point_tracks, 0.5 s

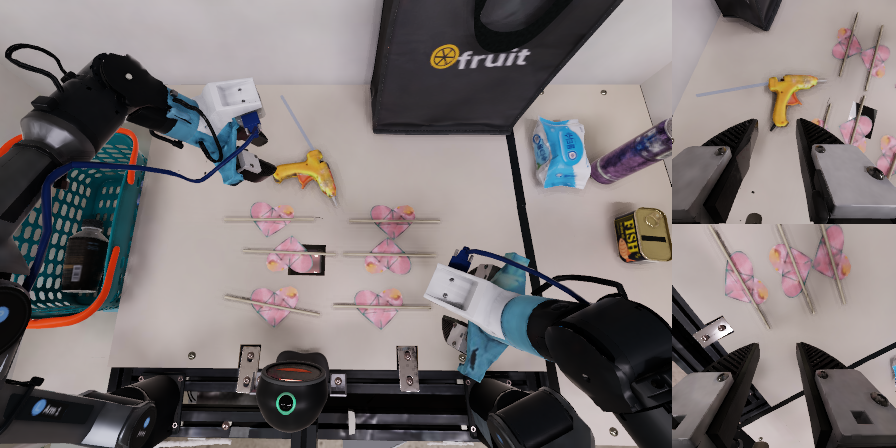R 192 125 476, -8 13 99, 45 -88 15, 49. L -130 -124 550, 49 10 86, 31 91 -29, 49. Camera 585, -1 -28 -96
0: (508.4, 317.3, 0.358)
1: (450.7, 324.6, 0.471)
2: (467.8, 284.0, 0.481)
10: (206.1, 130.3, 0.447)
11: (268.2, 171.2, 0.540)
12: (259.0, 139.0, 0.560)

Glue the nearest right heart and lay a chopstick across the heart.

done
